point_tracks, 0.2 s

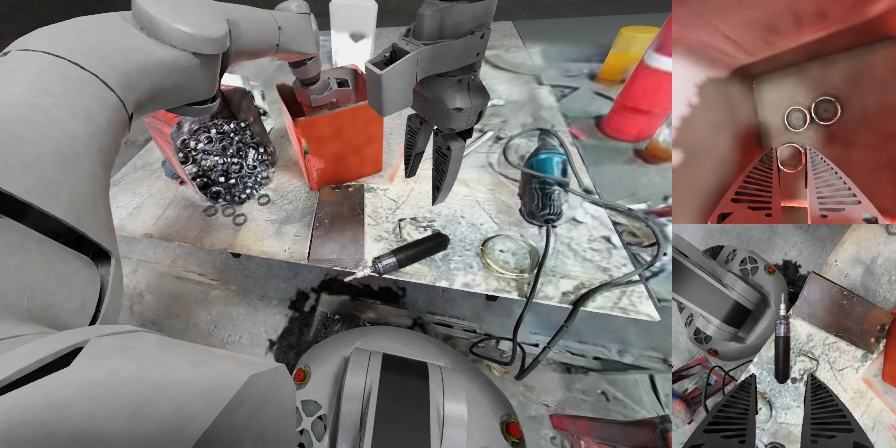R 143 -67 440, 11 65 75, -38 -67 63, 65. L -31 -267 864, 13 33 93, 18 92 -35, 36. Base. Head 15 50. Camera 520, -10 -65 -75
0: (437.4, 111.9, 0.349)
1: (440.9, 199.0, 0.413)
2: (409.9, 168.7, 0.467)
10: (319.3, 113.2, 0.752)
11: (327.8, 147.3, 0.854)
12: (324.9, 133.1, 0.874)
base: (0.000, 0.000, 0.000)
head: (0.264, 0.869)

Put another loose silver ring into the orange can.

0: (437.3, 111.8, 0.349)
1: (441.4, 199.3, 0.412)
2: (409.5, 168.4, 0.467)
10: (319.4, 116.4, 0.757)
11: (327.5, 148.8, 0.861)
12: (325.2, 137.1, 0.877)
